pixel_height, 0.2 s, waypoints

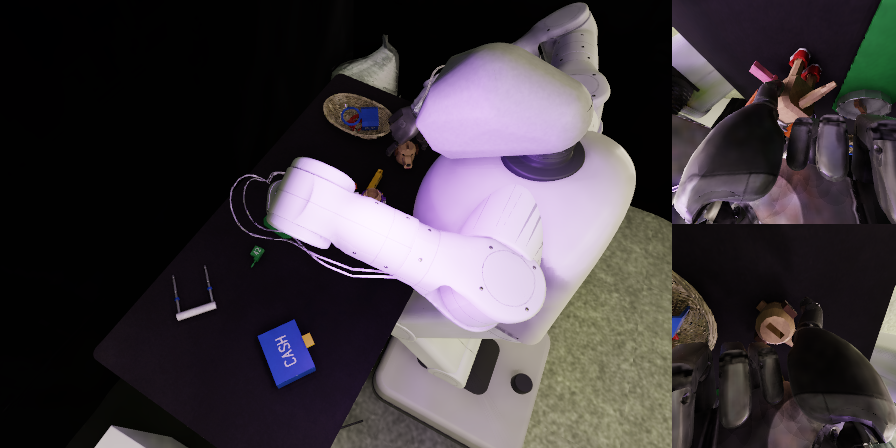R 224 996 873, 18 92 35, 98 -21 4, 91, tips -63 -42 200, -63 -153 199, -25 -77 96, -5 -81 91, 14 -87 80. L -6 951 615, 26 96 2, -3 -1 100, 55, tips -48 64 200, -48 131 199, -22 72 103, -2 75 100, 16 82 87. Camera 1045, 0 86 51, 100 0 0

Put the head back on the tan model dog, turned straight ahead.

R407146039500500500503i500500500m500500500r500500500 L333207094500500500485t500499500i500499500
